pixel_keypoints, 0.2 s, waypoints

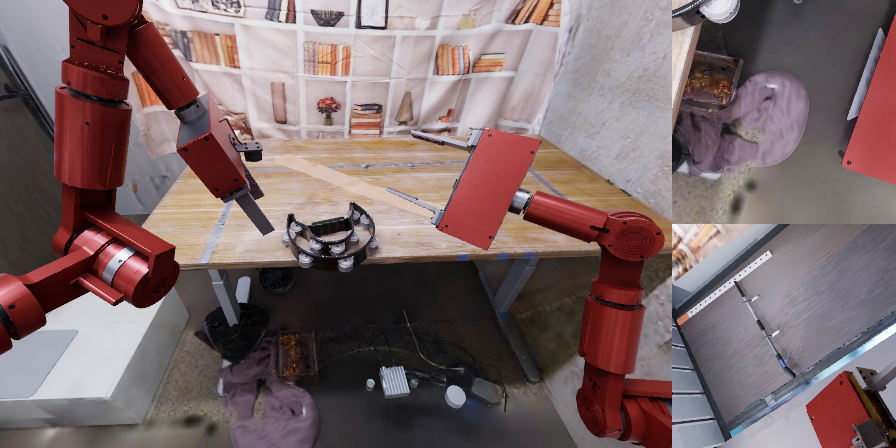R 120 -101 493, -79 -40 47, -39 91 11, 94. L -127 -26 486, 32 66 68, 34 60 -73, 94. Base. Head 0 39. Camera 512, 0 -78 -63

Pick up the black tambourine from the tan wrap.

R642447500583366500557455499 L382387500430507500420451500 B508495499 E500499
